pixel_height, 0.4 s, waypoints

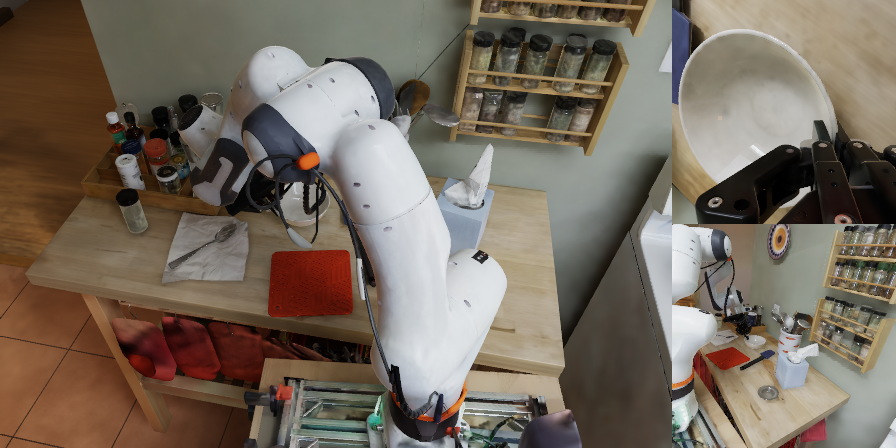R -145 918 956, 42 89 16, -84 45 -31, 7. Camera 964, 0 71 70, 100 0 0

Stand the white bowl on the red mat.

R270196092500500499493
